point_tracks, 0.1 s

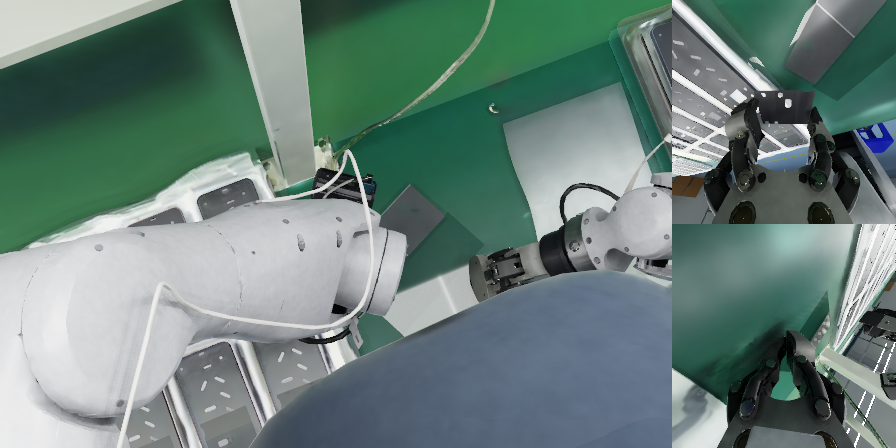R 174 74 1063, -68 31 66, -70 -1 -72, 0. L -6 80 1001, -6 18 98, 97 24 1, 62. Camera 1068, 0 -18 -98
0: (559.1, 255.9, 0.984)
1: (481.0, 283.3, 1.070)
2: (471.7, 283.9, 1.056)
10: (336.6, 280.0, 0.883)
11: (364.8, 300.6, 1.001)
12: (296.6, 283.6, 1.000)

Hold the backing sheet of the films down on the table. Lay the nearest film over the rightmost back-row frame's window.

0: (561.4, 260.2, 0.988)
1: (485.3, 287.8, 1.076)
2: (475.7, 288.5, 1.062)
10: (318.8, 279.6, 0.882)
11: (345.4, 304.0, 1.000)
12: (284.9, 277.8, 1.001)
